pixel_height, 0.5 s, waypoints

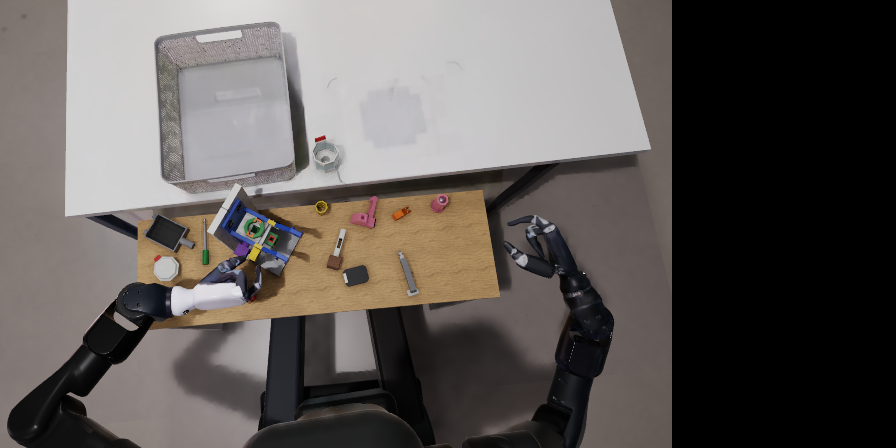R 312 876 181, -94 -31 14, 25 -34 91, 29, tips -55 88 160, -59 137 172, -48 91 112, -66 101 104, -85 106 97. L -176 959 139, 48 30 83, 86 5 -51, 25, tips -5 95 162, -6 147 169, 13 109 112, 26 107 111, 47 108 113. Camera 1061, -1 97 22, 100 1 0

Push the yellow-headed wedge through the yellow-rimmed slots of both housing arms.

R509234185500500500504t500500500i500500500m500500500 L247267104500498500475t500505499i500492498
